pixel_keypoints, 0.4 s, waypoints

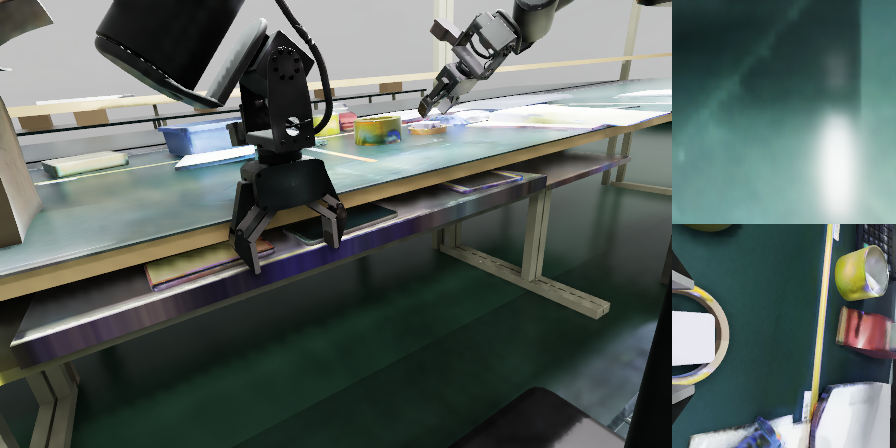R 238 -280 897, -38 50 78, 78 -28 57, 69. L -48 44 431, 10 93 35, 86 -25 44, 94. Camera 126, -9 -93 -35

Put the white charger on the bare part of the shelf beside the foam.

R627272500585335503605329498 L444406504498535503415575508
